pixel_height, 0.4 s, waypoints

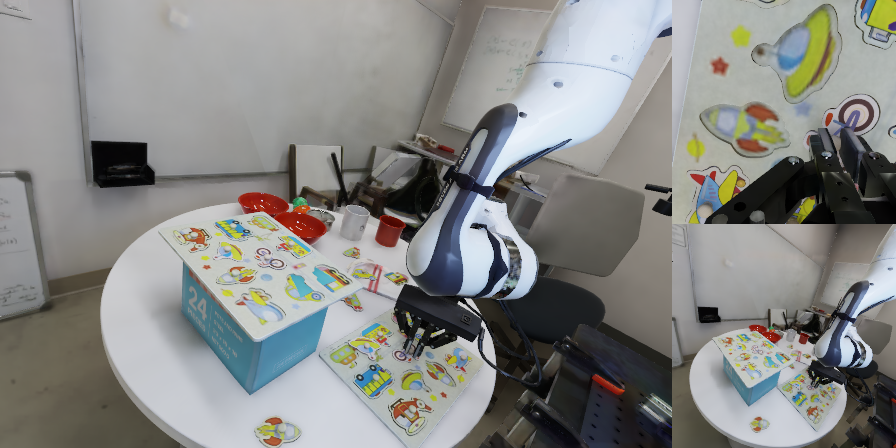R 275 462 489, 1 100 -1, -89 1 45, 12. Camera 485, 10 42 90, 97 -24 0

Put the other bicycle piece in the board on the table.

R413348024500500501518
